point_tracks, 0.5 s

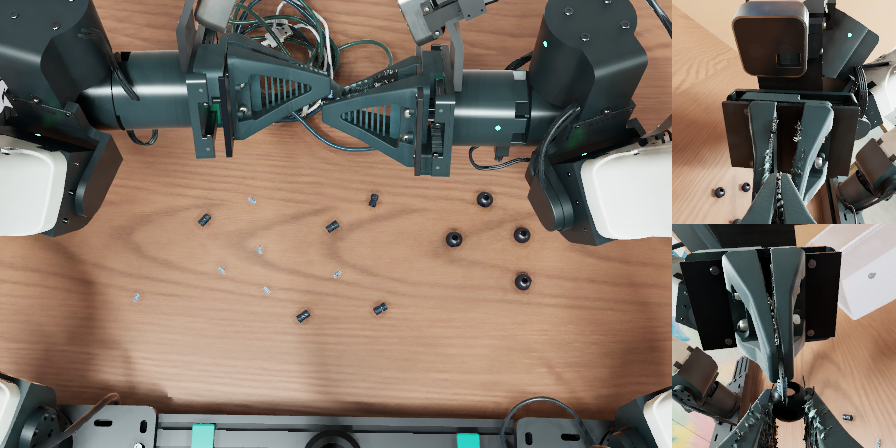R 2 -88 554, -100 -4 8, 9 -58 81, 14. L -16 -104 539, 100 -4 5, 6 58 -81, 2. Camera 685, -1 -32 -95
0: (496.9, 113.7, 0.545)
1: (336.4, 119.4, 0.540)
2: (340.1, 99.3, 0.568)
10: (152.1, 89.3, 0.534)
11: (315.1, 91.0, 0.530)
12: (314.0, 78.2, 0.548)

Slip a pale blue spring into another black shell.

0: (496.9, 113.7, 0.545)
1: (336.7, 117.3, 0.543)
2: (339.7, 101.2, 0.565)
10: (153.0, 90.3, 0.536)
11: (315.3, 91.2, 0.534)
12: (314.2, 80.0, 0.550)
